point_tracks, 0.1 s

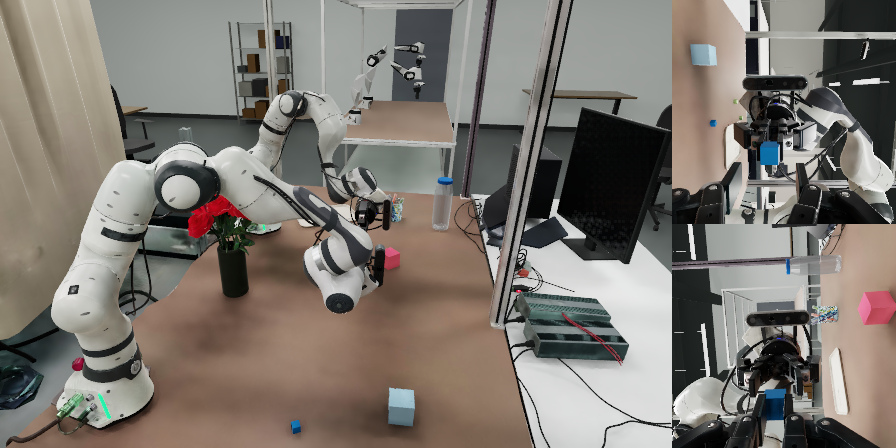R 72 49 1318, 18 -41 90, -1 91 41, 19. L 82 20 1377, -18 41 -89, 0 -91 -42, 49. Camera 868, 0 -91 -42
0: (353.3, 257.6, 1.210)
1: (359.0, 234.0, 1.310)
2: (358.6, 245.0, 1.326)
10: (364.9, 215.7, 1.484)
11: (361.0, 220.4, 1.362)
12: (360.5, 239.3, 1.391)

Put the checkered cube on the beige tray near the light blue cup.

0: (352.7, 257.4, 1.209)
1: (358.3, 236.5, 1.312)
2: (358.1, 242.2, 1.321)
10: (364.6, 218.4, 1.466)
11: (360.5, 223.5, 1.344)
12: (360.0, 242.5, 1.373)
